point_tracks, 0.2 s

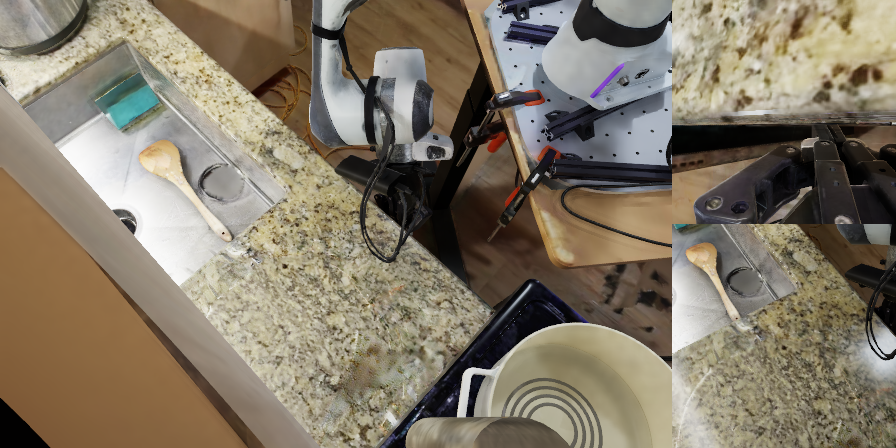R 127 32 893, 7 89 45, -58 -32 74, 0. Camera 911, 0 -38 -93
0: (401.8, 181.9, 0.839)
1: (406.2, 242.4, 0.886)
2: (398.9, 238.8, 0.900)

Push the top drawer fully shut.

0: (397.2, 187.4, 0.838)
1: (402.0, 247.7, 0.885)
2: (394.7, 243.8, 0.900)
